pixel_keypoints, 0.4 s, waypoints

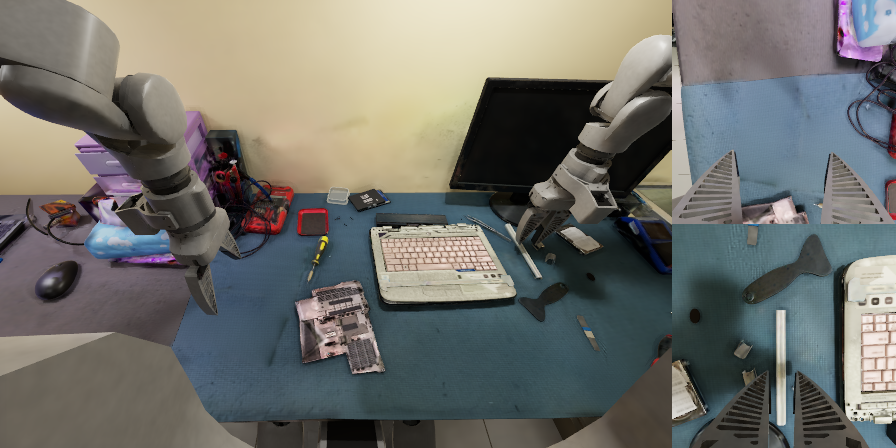R 492 37 693, 0 69 72, -100 -1 1, 31. L -218 112 529, 1 70 71, 8 -71 70, 114. Base. Head 0 44. Camera 571, -1 -70 -72

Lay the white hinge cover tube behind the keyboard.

R711482530694532526678532526 L367525500401543504374635496
